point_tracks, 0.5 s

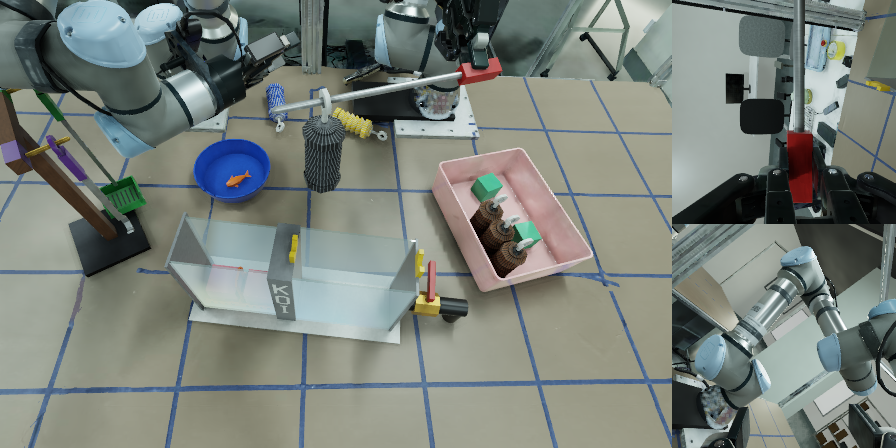R -83 -304 638, 73 -58 38, 44 -4 -90, 77. L 180 -207 481, 10 98 -17, -18 18 97, 20. Camera 796, 7 -50 -87
0: (230.2, 78.3, 0.593)
1: (279.5, 61.0, 0.682)
2: (297.6, 34.9, 0.594)
10: (459.8, -14.8, 0.501)
11: (465.9, 74.3, 0.500)
12: (482.5, 55.8, 0.461)

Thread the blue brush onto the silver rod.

0: (235.0, 70.3, 0.628)
1: (279.1, 59.4, 0.725)
2: (293.9, 25.1, 0.638)
10: (459.7, -14.7, 0.501)
11: (469.7, 70.1, 0.491)
12: (478.2, 60.7, 0.471)
